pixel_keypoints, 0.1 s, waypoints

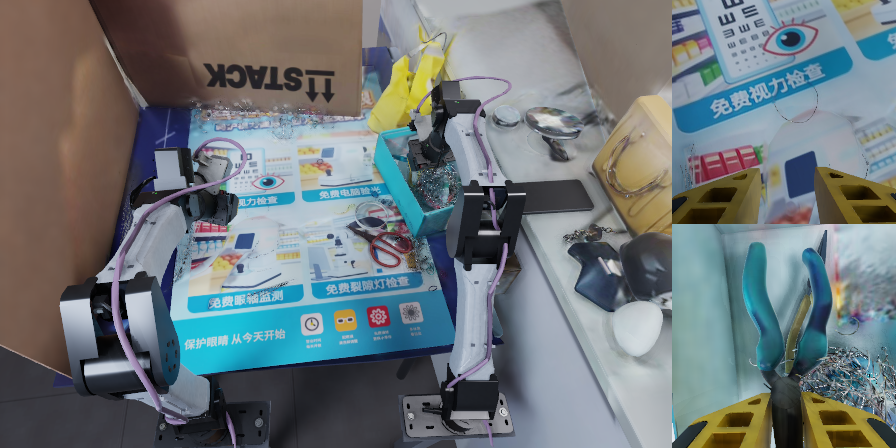R 206 -144 983, -15 25 96, 96 -19 20, 14. L -241 -45 860, 17 -10 98, 97 20 -15, 27. Camera 837, 1 -56 -83

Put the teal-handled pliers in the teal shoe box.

R599380509577414509585413506 L355468499398469496375460499
